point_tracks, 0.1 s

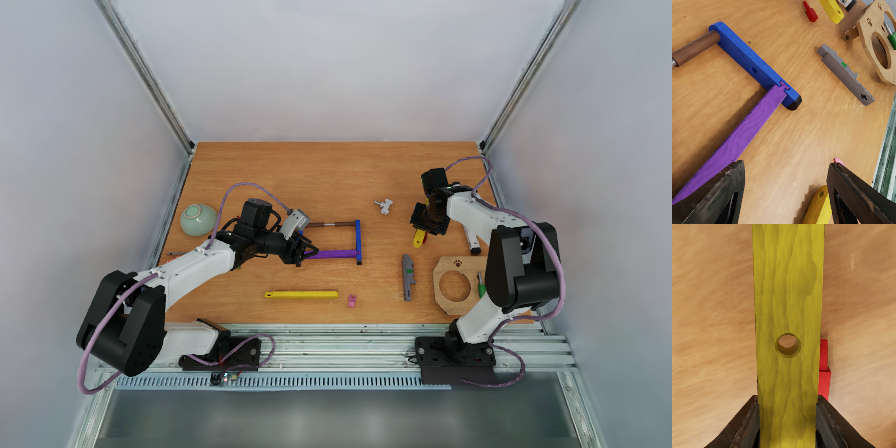R 267 7 916, 2 26 97, 92 36 -12, 26. L -69 62 809, 80 13 59, 50 41 -77, 46. Camera 858, 0 -51 -86
0: (434.3, 215.0, 0.800)
1: (415.6, 223.6, 0.918)
2: (429.9, 229.0, 0.913)
10: (269.7, 242.8, 0.739)
11: (316.2, 252.5, 0.784)
12: (305.6, 241.2, 0.834)

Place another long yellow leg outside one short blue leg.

0: (426.9, 211.7, 0.784)
1: (405.4, 218.3, 0.900)
2: (411.3, 221.1, 0.902)
10: (278.0, 238.5, 0.734)
11: (324.2, 242.6, 0.787)
12: (310.4, 235.2, 0.836)
